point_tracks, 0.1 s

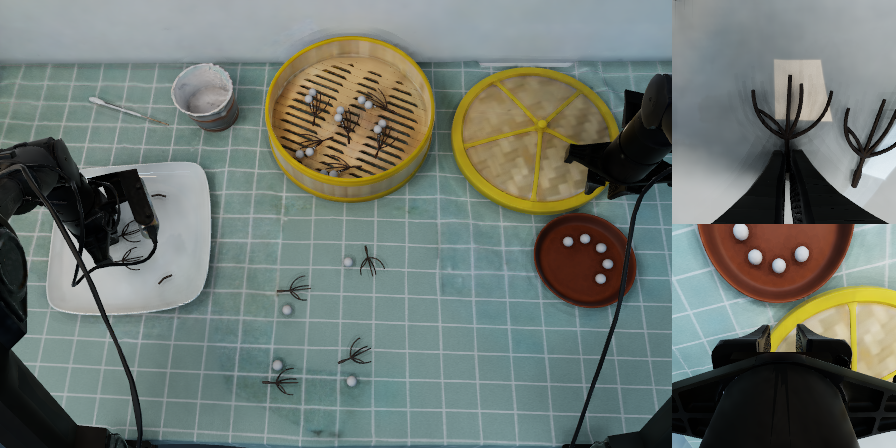R 373 -53 859, 2 36 93, -96 -25 12, 24. L -336 19 907, 2 38 92, 41 84 -36, 2. Camera 855, -3 -38 -92
0: (639.3, 145.9, 0.747)
1: (617.4, 190.3, 0.857)
2: (585.6, 182.7, 0.862)
10: (75.2, 203.6, 0.796)
11: (111.1, 243.4, 0.903)
12: (106.9, 230.9, 0.911)

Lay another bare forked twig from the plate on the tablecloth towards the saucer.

0: (639.6, 149.6, 0.748)
1: (618.6, 195.2, 0.856)
2: (586.5, 187.8, 0.862)
10: (68.2, 194.5, 0.770)
11: (105.7, 236.4, 0.877)
12: (101.8, 224.4, 0.884)
